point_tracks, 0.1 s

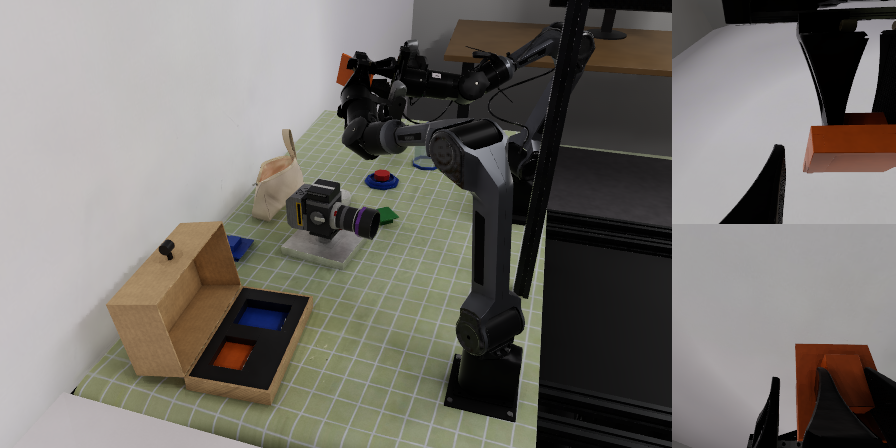R 56 -309 1239, -98 -14 -13, -19 70 69, 26. L 42 -300 1217, 3 -71 71, -17 69 70, 82. Camera 745, 0 -86 -52
0: (419.4, 83.9, 1.254)
1: (365.7, 64.6, 1.223)
2: (360.9, 83.8, 1.255)
10: (356.7, 109.5, 1.132)
11: (352.1, 97.0, 1.253)
12: (362.1, 53.3, 1.182)

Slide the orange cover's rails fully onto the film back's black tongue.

0: (419.5, 83.2, 1.253)
1: (364.5, 68.7, 1.230)
2: (362.3, 77.1, 1.244)
10: (352.0, 119.3, 1.102)
11: (343.8, 106.4, 1.223)
12: (353.6, 61.6, 1.154)
